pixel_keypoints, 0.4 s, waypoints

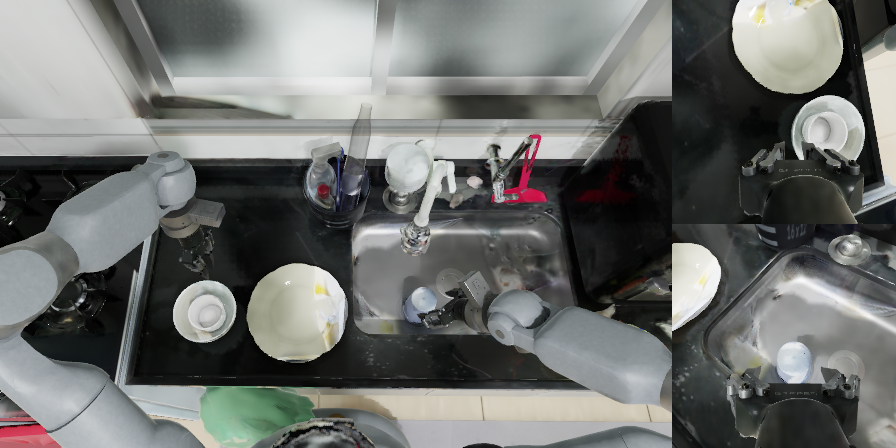R 227 189 1115, -31 7 95, 80 -52 30, 88. L -287 108 1071, 6 61 79, -20 78 -59, 25. Camera 1132, -1 -42 -91

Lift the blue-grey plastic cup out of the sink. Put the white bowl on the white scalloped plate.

R626632499583642504615603497 L359525500372582502378561498
